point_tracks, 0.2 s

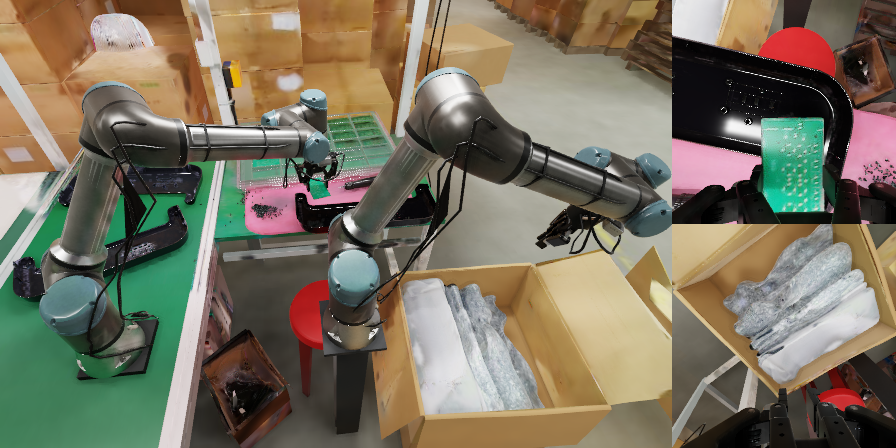R 583 48 1028, -36 55 76, -51 57 -65, 22. L -63 -126 1225, -1 72 70, -94 23 -25, 59. Camera 1670, 0 -71 -70
0: (579.1, 217.1, 0.937)
1: (543.5, 236.5, 1.041)
2: (541.4, 245.5, 1.014)
10: (316.1, 156.2, 1.142)
11: (305.8, 188.9, 1.215)
12: (328.3, 184.0, 1.235)

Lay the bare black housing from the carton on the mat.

0: (608.6, 232.9, 0.905)
1: (568.0, 247.8, 1.014)
2: (565.0, 257.4, 0.989)
10: (327.1, 161.3, 1.116)
11: (321.8, 192.2, 1.198)
12: (333.6, 191.4, 1.201)
